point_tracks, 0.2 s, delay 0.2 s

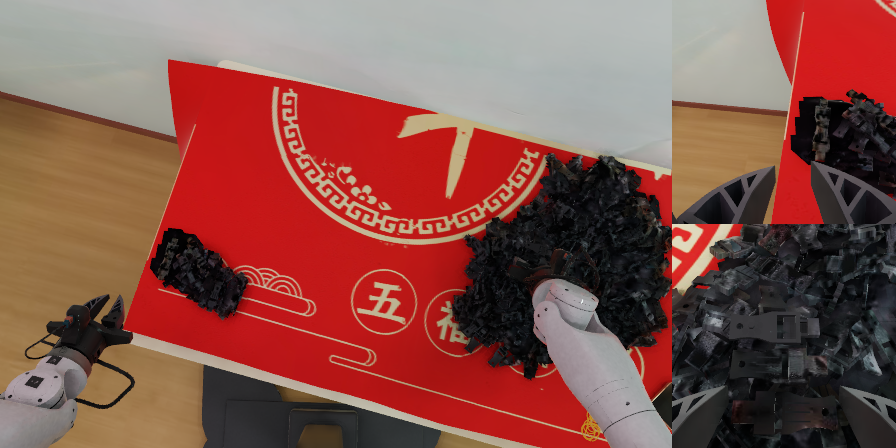R 425 103 1196, 16 -23 96, 93 36 -7, 67. L -428 147 1078, 9 -52 85, 99 12 -3, 31. Camera 1255, 0 -23 -97
0: (547.4, 292.0, 1.081)
1: (516.8, 265.2, 1.200)
2: (555.9, 280.0, 1.193)
10: (82.5, 345.0, 0.976)
11: (125.2, 302.4, 1.077)
12: (98.9, 299.1, 1.079)

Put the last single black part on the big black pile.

0: (553.2, 297.3, 1.037)
1: (521.2, 269.0, 1.155)
2: (561.5, 284.2, 1.148)
10: (82.6, 345.0, 0.976)
11: (125.0, 302.4, 1.077)
12: (99.1, 299.2, 1.079)
